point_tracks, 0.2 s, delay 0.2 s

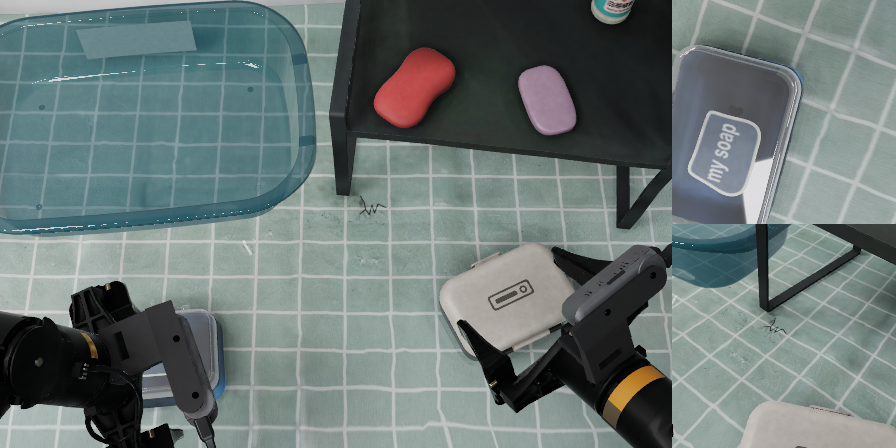R 159 64 779, -51 -50 70, 79 -59 16, 100. L -164 137 785, 26 23 94, 35 89 -31, 99. Camera 890, 0 -38 -93
0: (618.4, 382.7, 0.694)
1: (465.0, 338.8, 0.769)
2: (569.5, 256.6, 0.788)
10: (78.3, 368.6, 0.672)
11: (169.6, 444.5, 0.766)
12: (131.7, 317.4, 0.803)

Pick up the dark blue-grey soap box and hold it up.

0: (564.6, 359.1, 0.707)
1: (409.9, 349.6, 0.772)
2: (491.4, 246.0, 0.799)
10: (74.5, 405.6, 0.637)
11: (191.9, 458.8, 0.734)
12: (132.9, 331.2, 0.766)
